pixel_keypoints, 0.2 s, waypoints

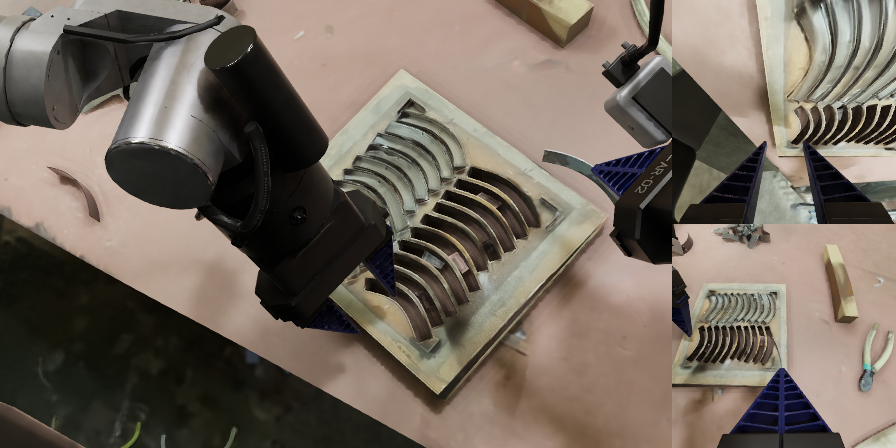R 215 -43 590, -36 -21 91, 68 -72 11, 2. L 30 74 660, 42 52 75, 69 -71 11, 46. Camera 698, -20 -32 -93

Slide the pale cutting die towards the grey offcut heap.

R876460501758432501772410500 L482530497563591497517664499
